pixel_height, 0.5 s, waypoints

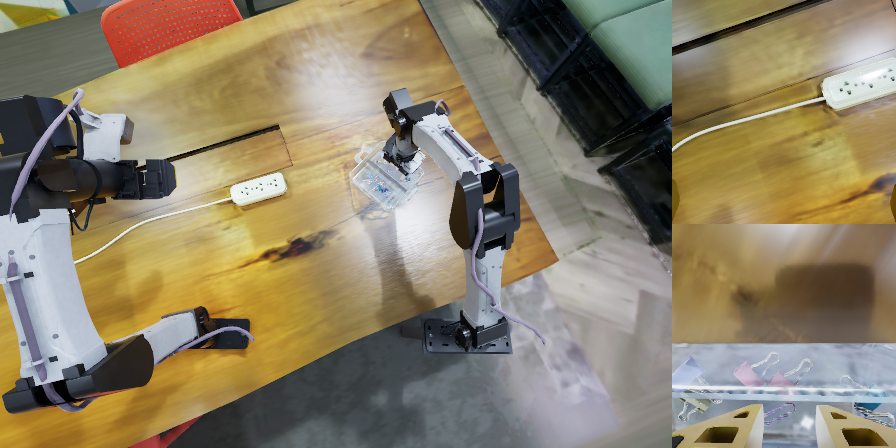R 168 820 424, 4 100 9, 73 3 -68, 22. L -355 542 260, 1 88 47, 100 -1 0, 94. Camera 855, 0 95 30, 100 0 0

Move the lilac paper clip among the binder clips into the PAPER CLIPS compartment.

R402157079501499499499 L139176312500500500501
